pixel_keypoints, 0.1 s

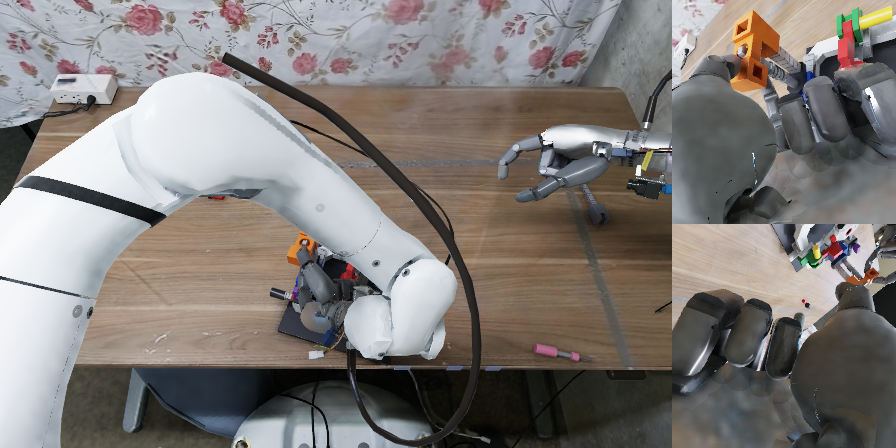R 279 -59 759, -66 64 39, 22 66 -71, 44, tips -55 -127 240, -53 -181 241, -18 -133 140, 0 -134 138, 15 -145 126. L -49 53 782, -19 -78 59, 7 59 80, 22, tips -60 148 218, -61 180 218, -27 150 121, -12 153 121, 8 162 108. Camera 866, 0 -55 -84

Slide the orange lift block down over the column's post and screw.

R744361500668425502689465498t500500500i500501500l500500500 L482653509470557496469547519i500500500m500500500r500500500
